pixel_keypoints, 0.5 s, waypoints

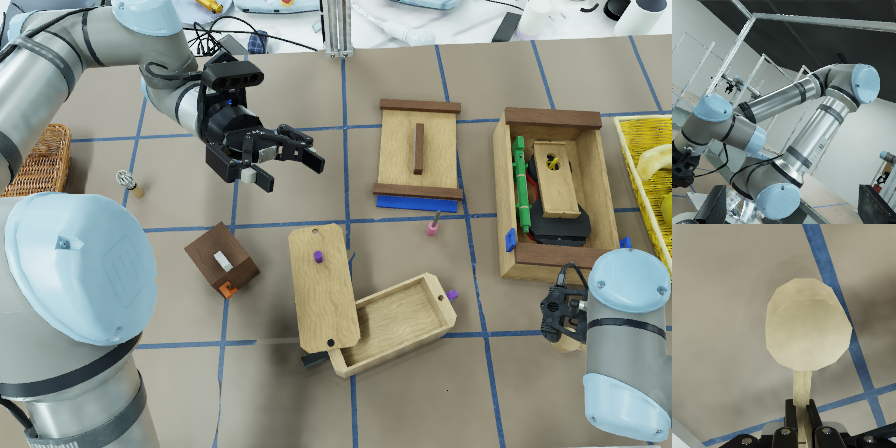R 453 219 719, 40 51 76, 38 -85 37, 10. L -47 -61 555, 73 52 -44, -65 34 -68, 88. Camera 817, -4 -41 -91

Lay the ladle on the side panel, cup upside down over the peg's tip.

R810487396789574400798563393 L405369500432447500491413500
